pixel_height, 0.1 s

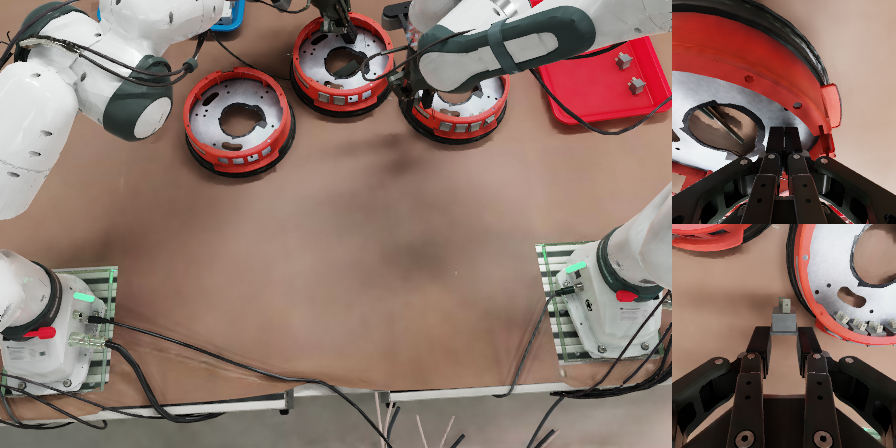R 153 953 595, -1 100 -4, 97 1 25, 24. L 27 1038 821, 39 92 -8, 26 -3 96, 0. Camera 1085, 0 94 34, 100 0 0

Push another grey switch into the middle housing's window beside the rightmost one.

R389105126502500499476 L347047020498501501499
